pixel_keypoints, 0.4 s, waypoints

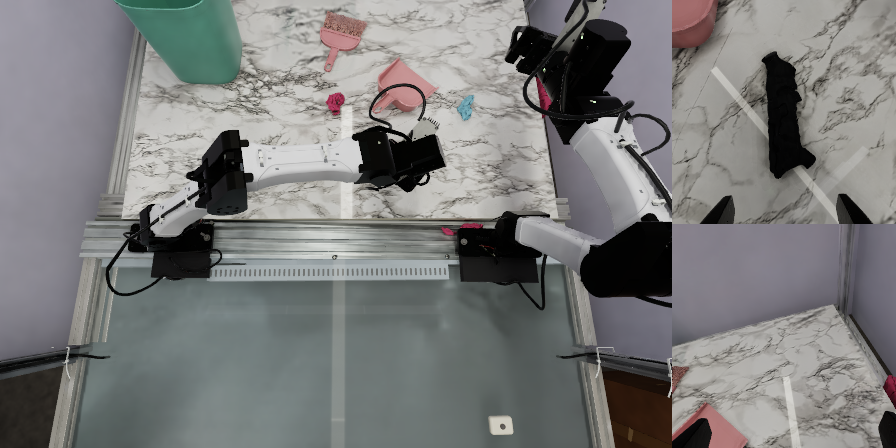R 407 -373 668, 4 -82 57, 97 17 19, 94. L 162 -141 774, 37 -23 90, 76 63 -15, 59. Camera 812, 1 -23 -97

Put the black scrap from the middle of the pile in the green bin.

R721274500676212500724236500 L567413617589424602563394602
